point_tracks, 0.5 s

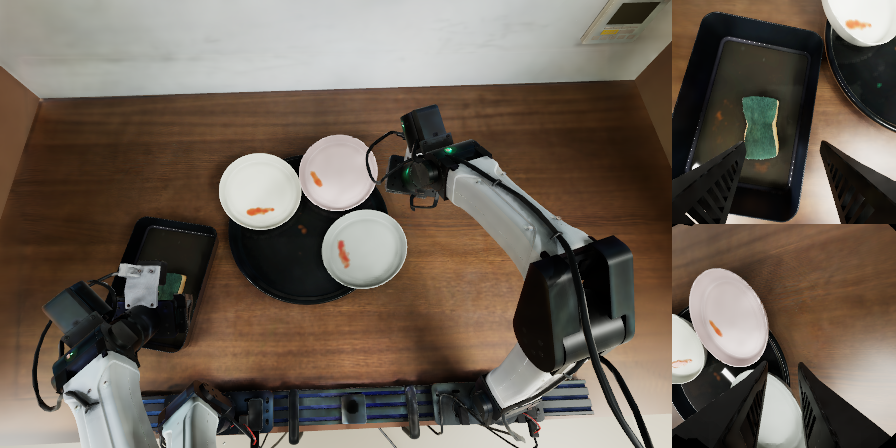R 130 -90 770, -15 -2 99, 98 16 15, 34. L -317 147 700, 3 -16 99, 100 -4 -3, 76. Camera 791, 0 -37 -93
0: (419.6, 174.4, 0.651)
1: (385.9, 178.9, 0.766)
2: (410.4, 183.3, 0.774)
10: (133.8, 329.2, 0.582)
11: (194.4, 300.1, 0.699)
12: (144.8, 302.0, 0.702)

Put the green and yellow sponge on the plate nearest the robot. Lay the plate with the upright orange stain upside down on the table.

0: (408.6, 159.5, 0.665)
1: (374.9, 168.5, 0.778)
2: (398.2, 174.2, 0.788)
10: (121.5, 323.4, 0.577)
11: (183.0, 299.8, 0.697)
12: (132.5, 300.8, 0.696)
